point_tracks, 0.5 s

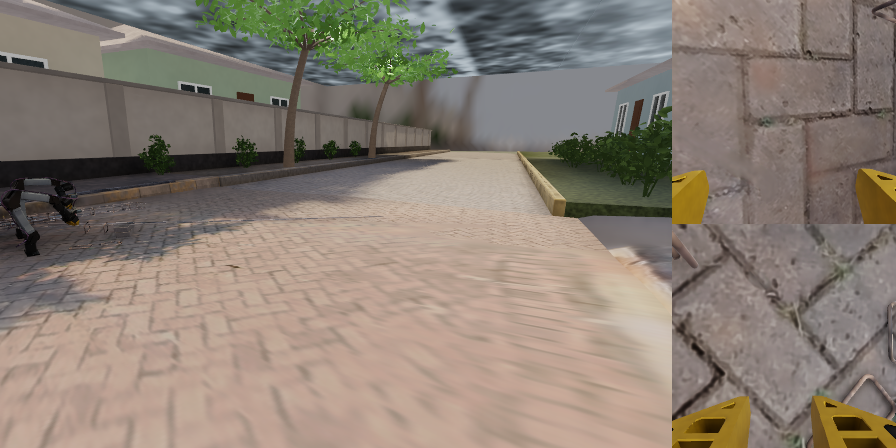R -1992 0 2789, 36 75 56, 91 -16 -37, 26. L -2301 -146 3138, 48 88 4, 33 -14 -93, 71. Camera 759, 0 -98 -22
0: (63.7, 211.9, 2.722)
1: (73.8, 224.4, 2.797)
2: (77.7, 223.5, 2.780)
10: (61.8, 194.7, 3.133)
11: (67.0, 206.0, 3.096)
12: (70.7, 207.9, 3.180)

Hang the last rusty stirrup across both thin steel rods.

0: (64.9, 216.3, 2.675)
1: (74.0, 229.6, 2.746)
2: (76.8, 229.8, 2.717)
10: (61.8, 194.7, 3.133)
11: (67.0, 206.0, 3.095)
12: (70.7, 207.9, 3.180)
